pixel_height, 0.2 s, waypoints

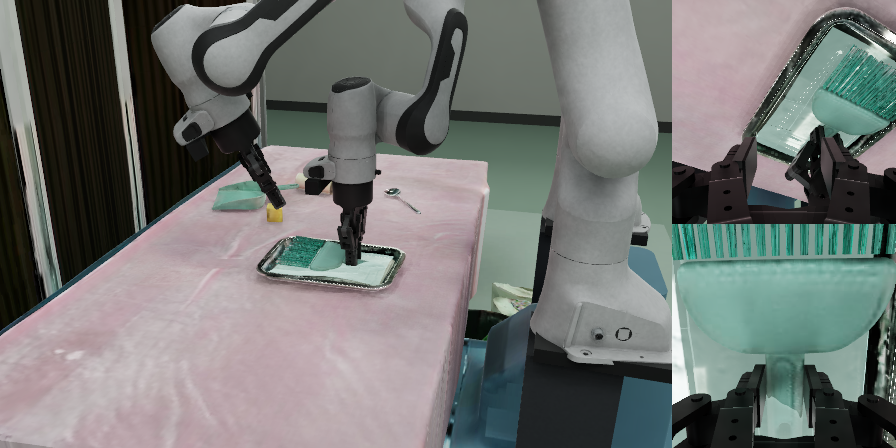R 30 555 1194, 2 100 0, 28 0 96, 23. L -109 397 1099, 44 89 12, -25 -1 97, 40. Camera 582, 0 38 92, 100 1 0

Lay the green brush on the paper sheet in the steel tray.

R352253029501500501477 L274194185500500500499
